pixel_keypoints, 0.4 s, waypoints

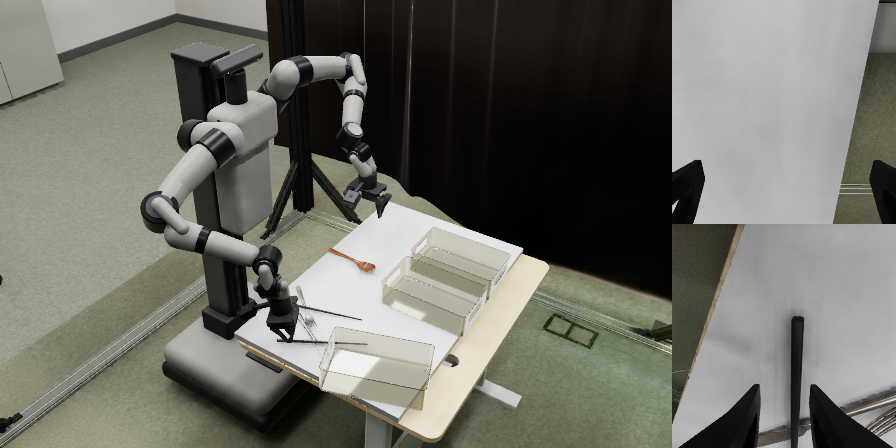R -120 290 1714, 18 83 53, 12 -55 83, 27. L 96 -42 2028, 1 83 56, -84 -30 46, 89. Camera 1239, 0 -83 -56

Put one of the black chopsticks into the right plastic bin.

R444616504452676507456661503
